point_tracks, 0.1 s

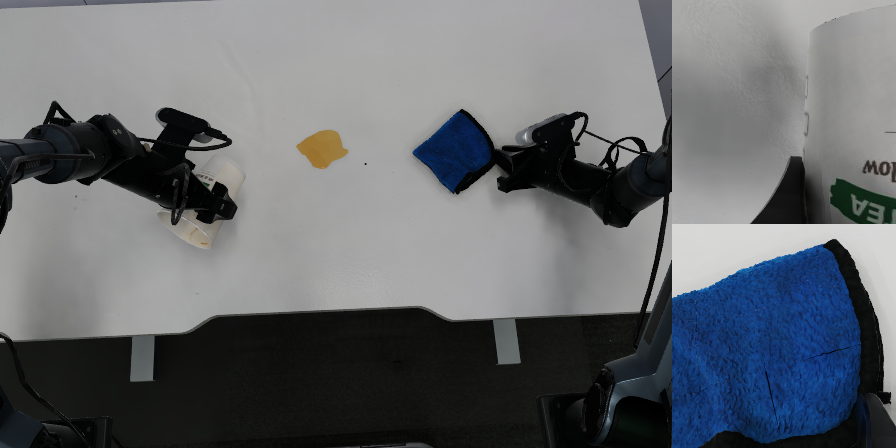R 273 -113 1007, -50 -34 80, 84 -42 35, 15. L -184 -31 879, 36 24 90, 85 33 -42, 72. Camera 942, 0 -31 -95
0: (562.4, 175.6, 0.912)
1: (496.1, 158.8, 1.001)
2: (512.0, 150.7, 1.013)
10: (154.1, 175.8, 0.771)
11: (231.7, 212.3, 0.860)
12: (182.5, 192.2, 0.899)

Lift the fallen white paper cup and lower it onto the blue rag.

0: (560.2, 179.0, 0.917)
1: (495.0, 164.4, 1.009)
2: (510.8, 156.5, 1.021)
10: (154.4, 176.1, 0.769)
11: (230.0, 211.9, 0.860)
12: (186.5, 193.8, 0.895)
